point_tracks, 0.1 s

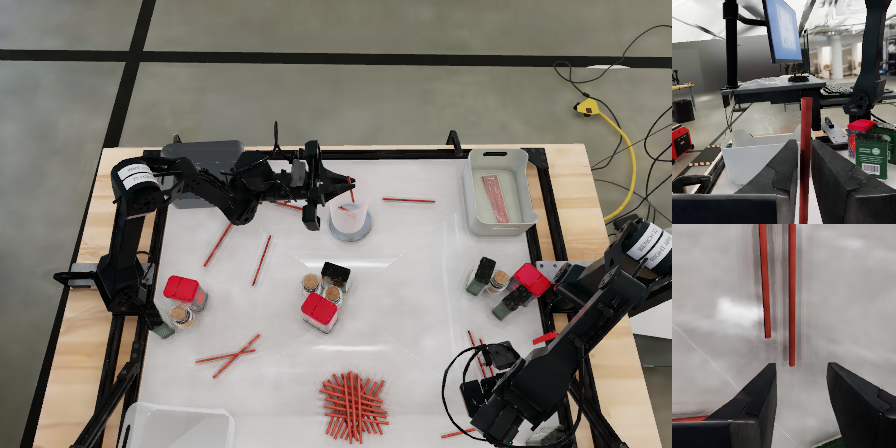R 326 324 954, 14 37 92, 96 -27 -3, 25. L 27 -81 997, 99 -4 -13, -1 94 -35, 6. Camera 1049, -1 -42 -91
0: (517.9, 388.3, 0.844)
1: (494.1, 395.6, 0.955)
2: (516.8, 389.5, 0.953)
10: (290.9, 186.7, 1.012)
11: (349.4, 189.6, 0.992)
12: (349.4, 178.0, 1.001)

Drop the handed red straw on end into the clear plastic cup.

0: (516.2, 390.7, 0.853)
1: (492.5, 397.9, 0.964)
2: (515.4, 391.8, 0.962)
10: (290.9, 186.8, 1.012)
11: (349.4, 188.3, 0.993)
12: (349.4, 179.3, 1.000)
